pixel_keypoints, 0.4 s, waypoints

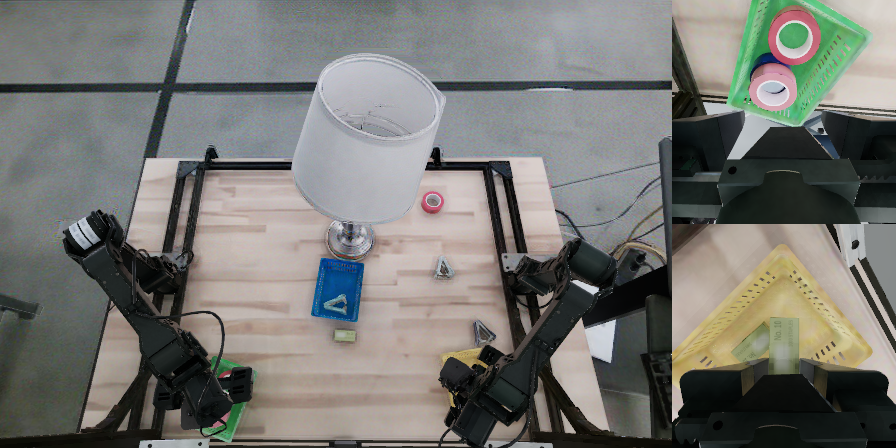R 297 374 908, 4 41 91, -56 76 -32, 25. L -259 375 863, 3 70 72, 100 -9 4, 78. Camera 1052, -1 -42 -91

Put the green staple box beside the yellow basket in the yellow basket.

R645748524632746517628757526 L362728500402761500353768500
